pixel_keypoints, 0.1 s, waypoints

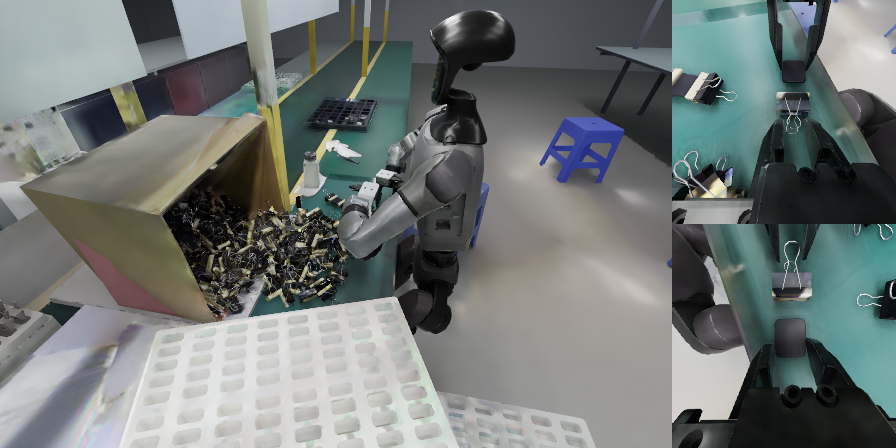R 154 -58 1008, -24 95 18, -87 -29 41, 33. L 104 -16 937, 37 14 92, 87 29 -40, 21. Camera 586, 0 -79 -61

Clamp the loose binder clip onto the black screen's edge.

R557420495549476502543473488 L522485502538494505532491497
